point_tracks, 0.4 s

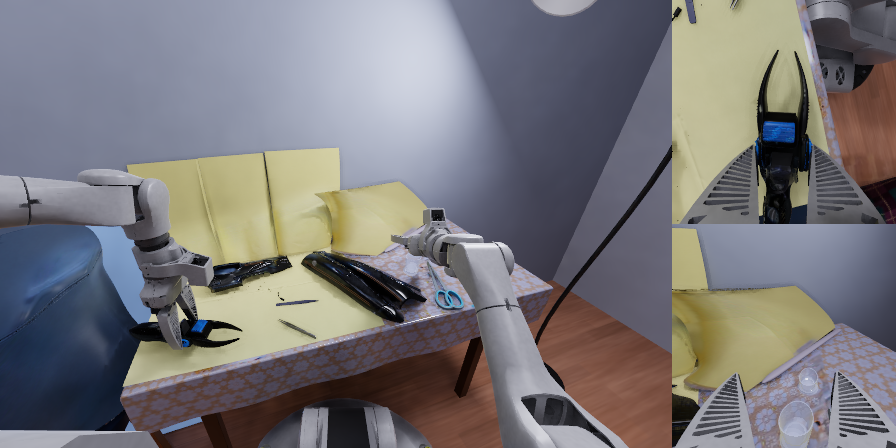R 247 45 877, -3 -4 100, 100 1 3, 119. L -355 251 638, -1 89 46, 2 46 -89, 69. Base. Camera 571, 0 -89 -46
0: (425.4, 242.2, 0.757)
1: (390.9, 237.8, 0.875)
2: (433.4, 238.3, 0.879)
10: (171.5, 291.0, 0.583)
11: (175.7, 346.7, 0.599)
12: (193.6, 316.1, 0.678)
base: (0.000, 0.000, 0.000)

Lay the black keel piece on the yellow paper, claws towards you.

10: (164.5, 294.7, 0.585)
11: (164.3, 349.2, 0.602)
12: (191.2, 321.5, 0.675)
